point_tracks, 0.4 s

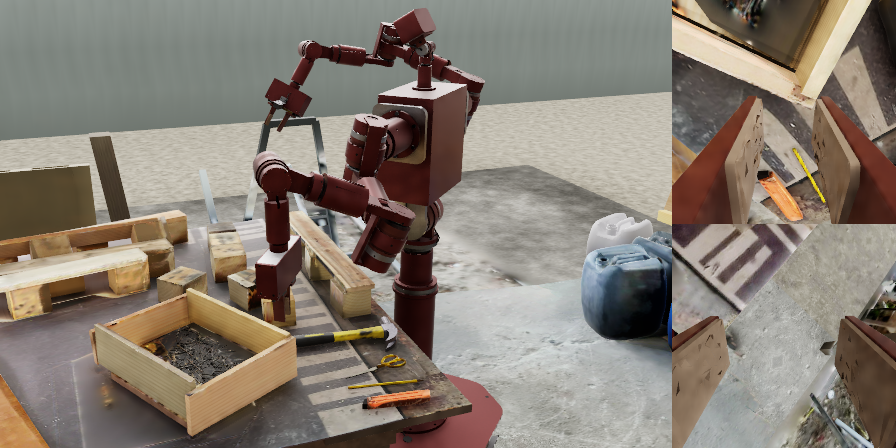R -212 -338 2405, -48 87 9, -81 -48 33, 46. L -109 178 1427, 1 92 40, 28 -39 88, 21. Base. Camera 830, 0 -94 -34
0: (290.6, 93.5, 2.395)
1: (281.4, 129.0, 2.395)
2: (266.3, 120.7, 2.416)
10: (279.4, 258.6, 1.379)
11: (285.6, 306.9, 1.445)
12: (278.6, 316.9, 1.409)
base: (0.000, 0.000, 0.000)

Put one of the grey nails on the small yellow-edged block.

0: (290.6, 93.5, 2.395)
1: (281.4, 129.0, 2.395)
2: (266.5, 120.7, 2.416)
10: (213.6, 258.8, 1.392)
11: (224.9, 309.0, 1.450)
12: (210.0, 316.2, 1.422)
